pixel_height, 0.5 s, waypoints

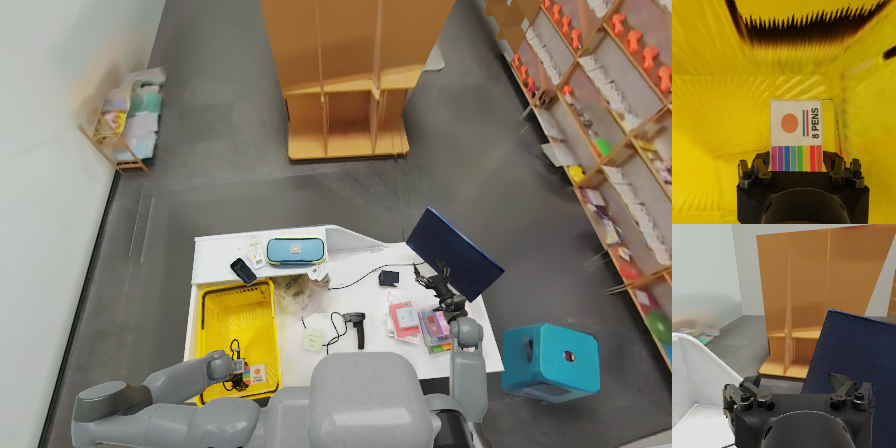R 319 1206 485, -28 29 92, 96 2 28, 89. L -373 1459 104, 14 99 -1, 17 -3 -98, 70. Camera 1488, -1 88 47, 100 2 0

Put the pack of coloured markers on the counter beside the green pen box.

L248375031501500500459
